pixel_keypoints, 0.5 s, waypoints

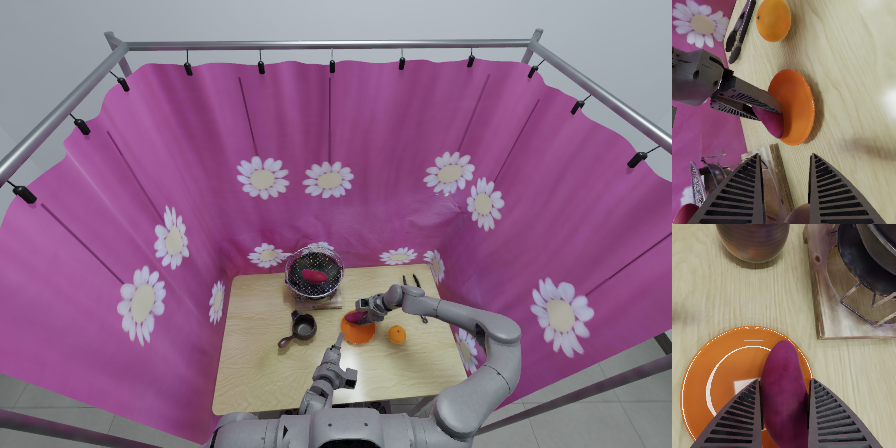R 101 408 1321, -39 47 79, -3 -86 50, 52. L 15 463 1176, 21 -18 96, -24 94 23, 52. Camera 1307, 2 -66 -75

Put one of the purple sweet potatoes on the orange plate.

R536627498523652495522622501 L497704500502689501506662499
